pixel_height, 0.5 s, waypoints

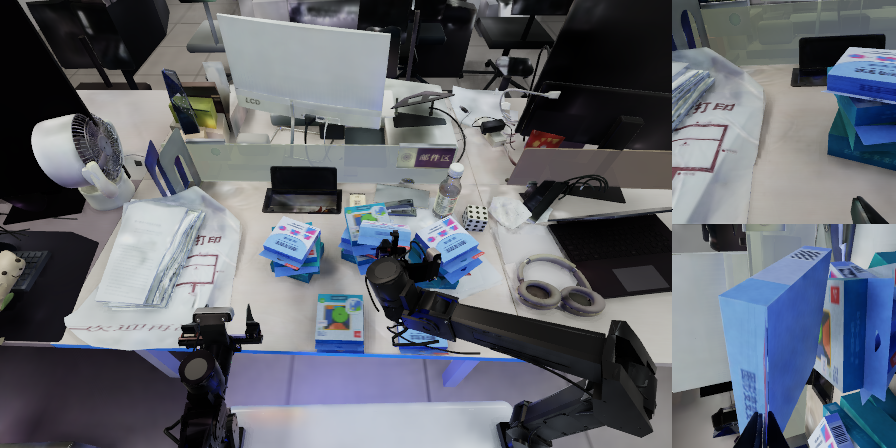R 98 617 447, -1 28 96, -4 96 -28, 2. L -255 716 340, -6 15 99, 100 7 5, 88. Camera 858, -1 77 63, 100 2 0

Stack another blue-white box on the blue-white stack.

R397266226499496502498 L228310142
